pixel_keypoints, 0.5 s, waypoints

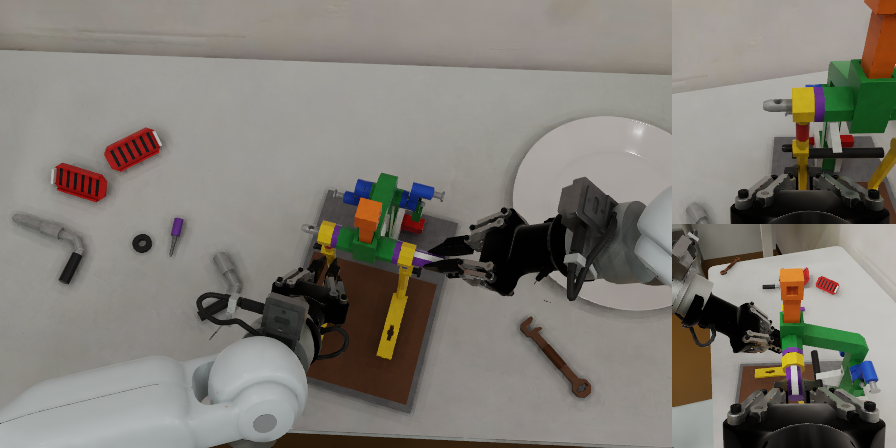R 110 41 921, -68 12 73, 29 -87 41, 18. L -8 48 1029, 23 -42 88, 96 25 -13, 12. Camera 1092, 0 -42 -91

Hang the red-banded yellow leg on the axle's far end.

R684539500594565504598542496 L470628499515564498475548501
